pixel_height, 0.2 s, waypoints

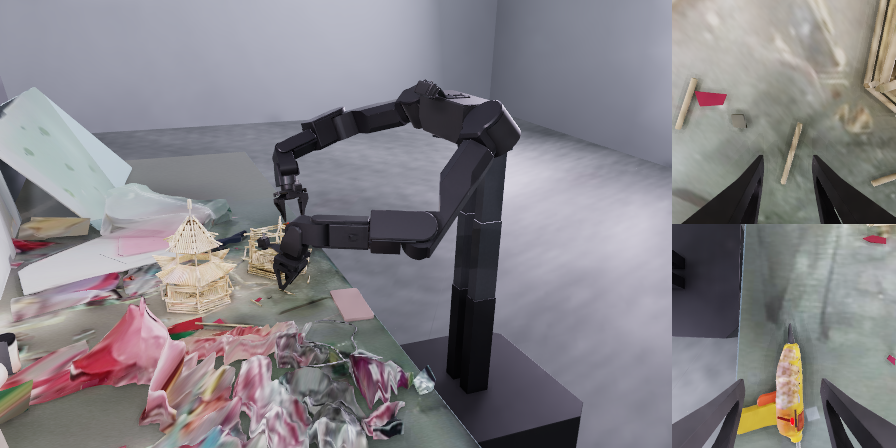R -142 729 2067, 15 92 -36, -93 1 -38, 59. L -137 759 1612, -25 96 11, 38 0 92, 37. Camera 791, 0 34 94, 100 0 0

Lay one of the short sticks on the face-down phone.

R294217062500500500501 L287287019499500499500
